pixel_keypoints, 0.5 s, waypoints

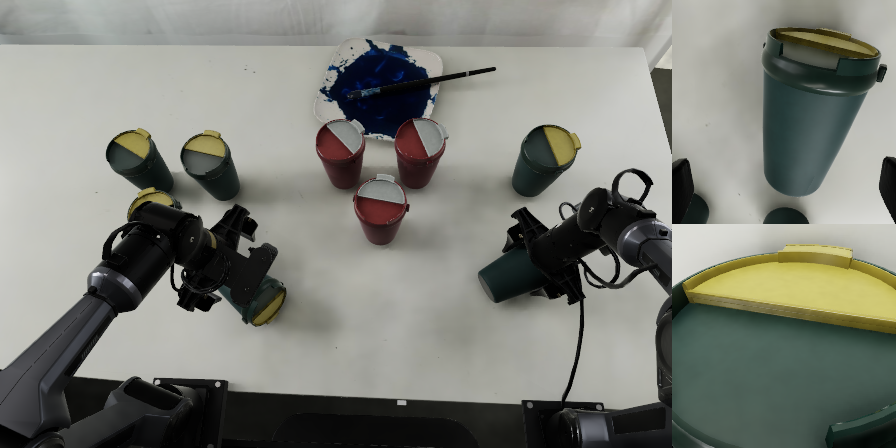R 321 76 815, -15 40 90, 43 85 -30, 77. L -165 67 756, 12 27 96, -47 87 -18, 98. Camera 843, -8 -38 -92

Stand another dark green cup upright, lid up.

R728528500675536497700598503 L376541518372619506424532518
